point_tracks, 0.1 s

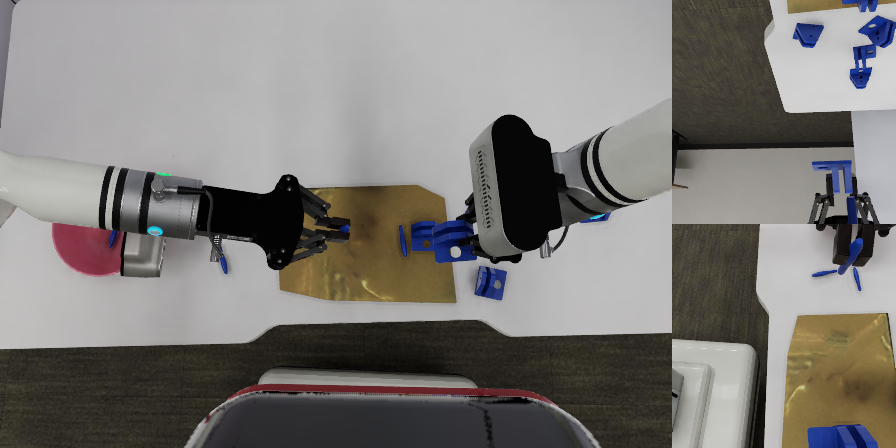R 144 6 608, -30 23 93, -7 -97 22, 19. L 1 6 567, 96 14 25, 8 -97 24, 8. Camera 861, -5 -21 -98
0: (543.2, 199.6, 0.497)
1: (473.3, 247.5, 0.604)
2: (468.9, 211.8, 0.613)
10: (214.5, 212.6, 0.537)
11: (337.7, 216.8, 0.570)
12: (335.5, 243.7, 0.563)

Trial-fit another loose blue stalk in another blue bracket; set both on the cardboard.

0: (498.3, 189.9, 0.498)
1: (436.7, 234.4, 0.606)
2: (432.5, 216.4, 0.610)
10: (259.8, 218.4, 0.564)
11: (381.0, 214.1, 0.568)
12: (380.6, 233.7, 0.564)
